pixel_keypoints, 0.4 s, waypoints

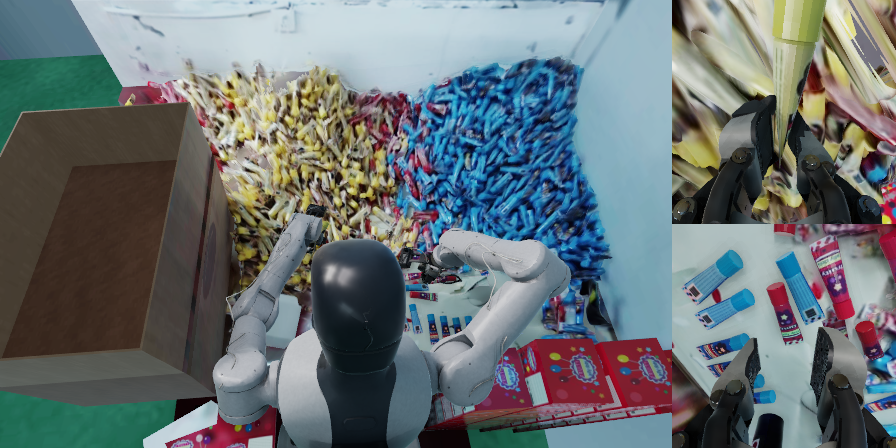R 310 189 1361, -22 49 84, 33 -78 54, 42. L -72 68 1482, 11 24 96, 96 22 -17, 6. Camera 1410, -1 -52 -85

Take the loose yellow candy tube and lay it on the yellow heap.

R599578535589611532588583535 L476521515483531515479530513
